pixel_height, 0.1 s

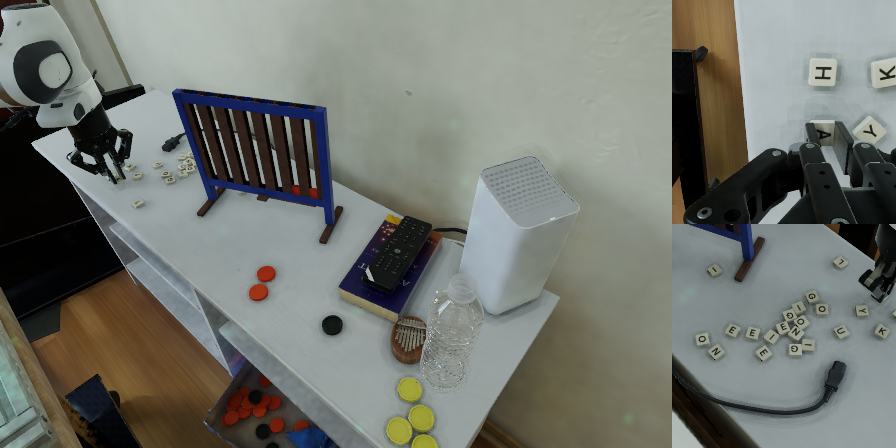R -508 536 742, 1 100 1, 68 -1 73, 18. Camera 563, -4 69 72, 100 5 0

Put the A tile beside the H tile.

R117181016499503501482
